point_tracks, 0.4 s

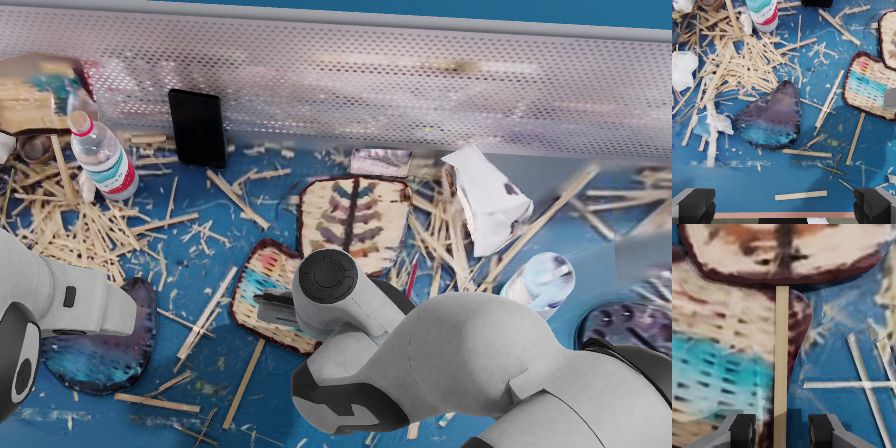R -11 152 1234, 0 33 95, 98 18 -6, 30. L -319 112 963, 1 31 95, 100 6 -3, 78. Camera 1252, 0 -32 -95
0: (328.5, 308.6, 1.120)
1: (312.2, 324.4, 1.235)
2: (345.4, 330.6, 1.232)
10: (19.1, 298.0, 0.849)
11: (99.7, 324.7, 0.962)
12: (15.2, 319.4, 0.965)

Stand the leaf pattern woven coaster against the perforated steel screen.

0: (327.8, 308.8, 1.124)
1: (311.7, 324.6, 1.239)
2: (344.8, 330.8, 1.236)
